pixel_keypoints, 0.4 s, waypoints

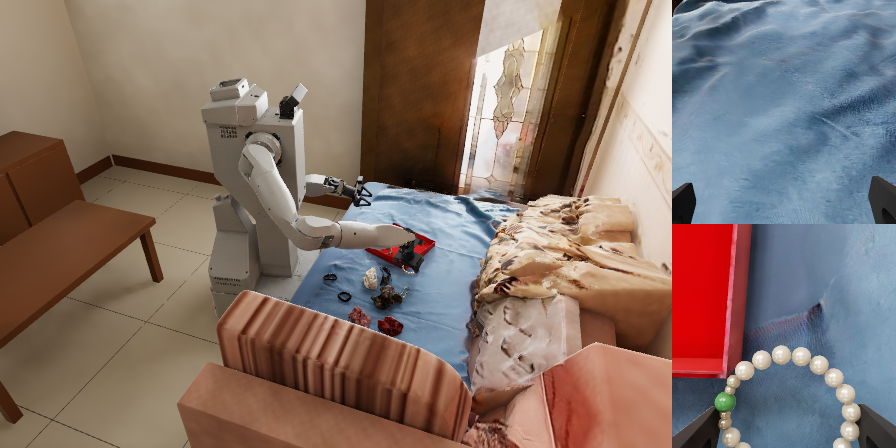R 320 191 1947, 20 64 74, 78 36 -51, 71. L 178 -130 2364, 93 35 8, -15 58 -80, 89. Base. Camera 1302, 0 -83 -56

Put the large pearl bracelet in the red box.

R569523513564543510579554513 B500500500
